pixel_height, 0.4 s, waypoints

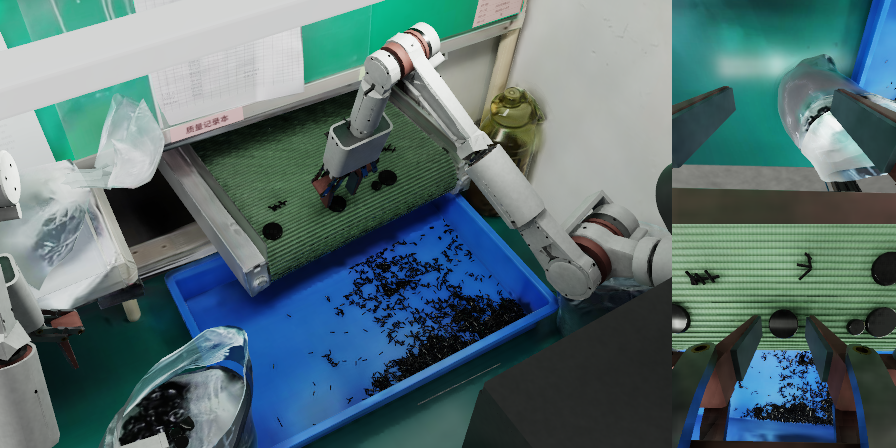R 5 808 784, -16 95 26, 84 -1 55, 41. L -347 721 398, 1 100 1, 86 -2 51, 78. Camera 1014, 0 75 66, 100 0 0

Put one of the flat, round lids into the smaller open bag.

R338198191500500500503 L037380293500500500500
